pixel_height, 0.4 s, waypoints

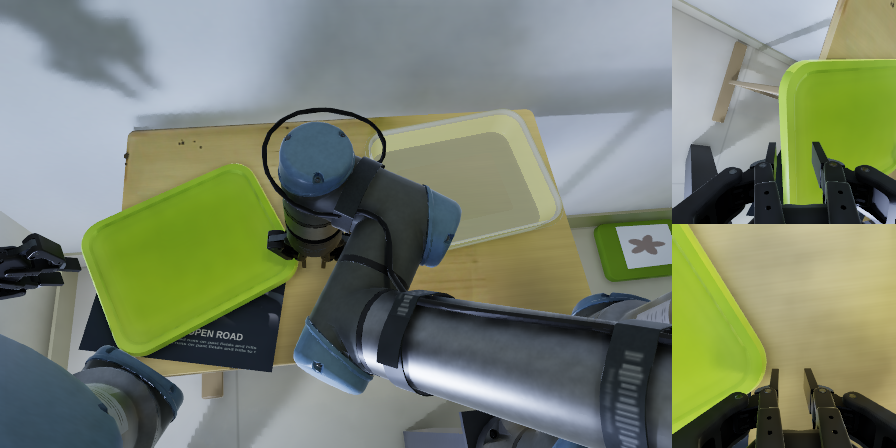R 4 712 245, 1 100 0, 100 -1 -1, 25. L -366 691 212, 44 87 24, 77 -50 41, 34. Camera 753, 5 92 40, 100 -5 0

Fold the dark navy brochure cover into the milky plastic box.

R320276040501513500503 L063272062
